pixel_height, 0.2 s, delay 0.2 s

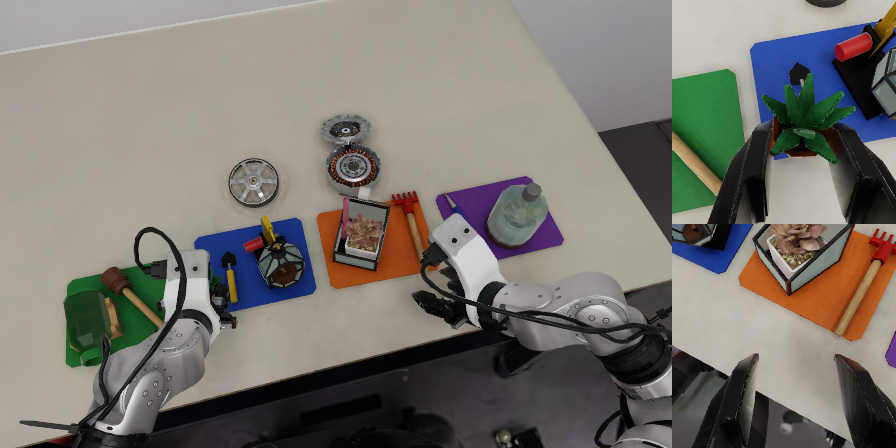R 130 608 242, -47 73 50, 77 7 64, 52. L -176 634 246, -4 70 72, 100 1 4, 30. Camera 712, 0 88 48, 100 0 0

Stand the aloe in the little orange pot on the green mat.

R432285104500500500501 L172269078504488500470
